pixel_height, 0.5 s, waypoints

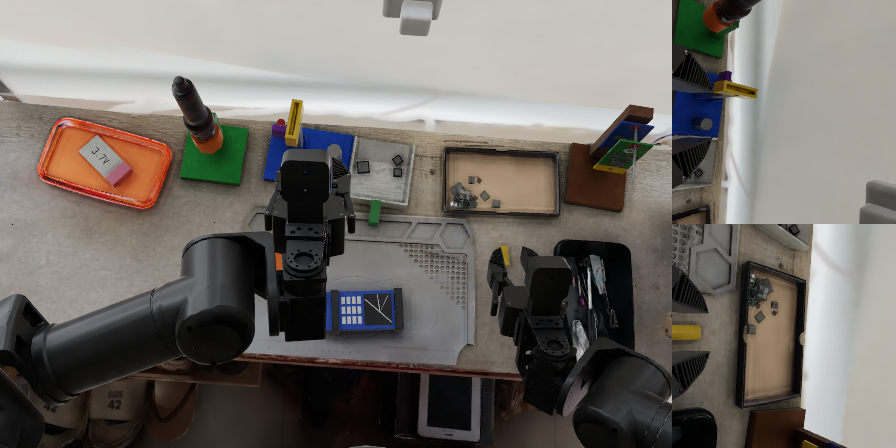R 263 1094 239, -2 64 77, 100 0 3, 31. L -26 899 312, 3 62 78, 100 0 -4, 39. Camera 1155, 0 97 26, 100 0 0

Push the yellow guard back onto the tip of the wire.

R505256018500500500501 L315169256500500500501
